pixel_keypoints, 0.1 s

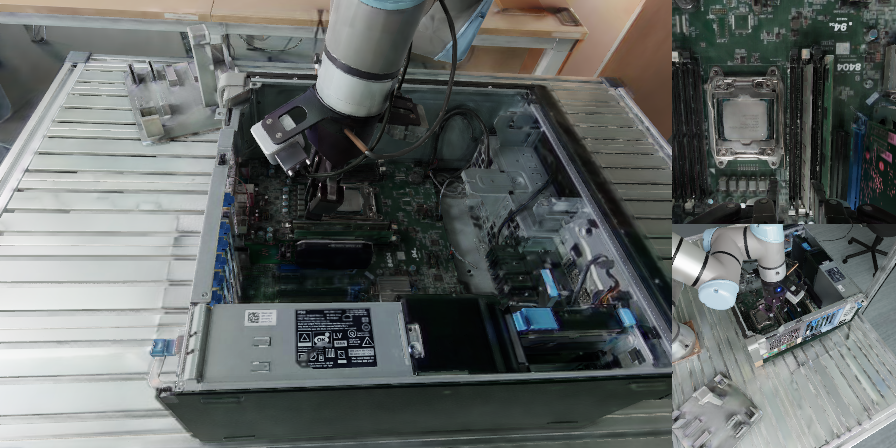R -30 -27 556, -26 61 75, 4 78 -62, 26. Camera 494, 8 -62 -78

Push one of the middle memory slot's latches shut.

R496364506466448498466483503
